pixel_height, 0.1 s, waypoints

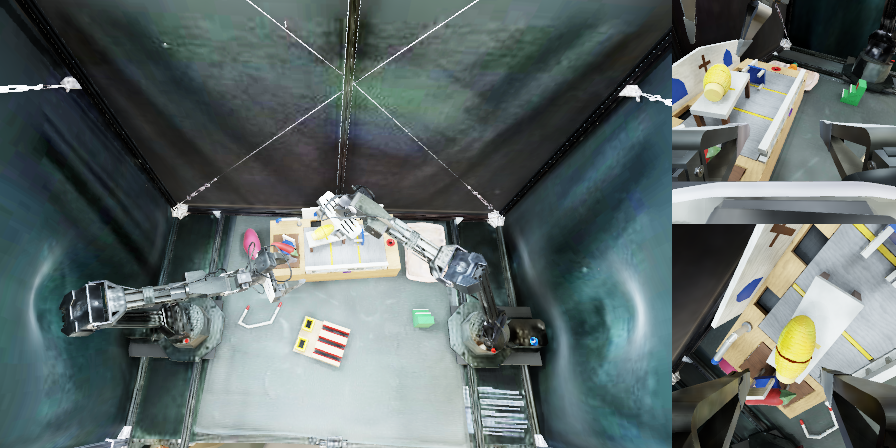R -2 1028 482, -32 93 16, 64 34 -68, 53. L -86 1055 344, 88 35 32, 38 -11 -92, 65. Camera 1249, 2 90 43, 100 -3 0

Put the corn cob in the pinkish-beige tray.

R326229194499500498501 L298271194500500500500
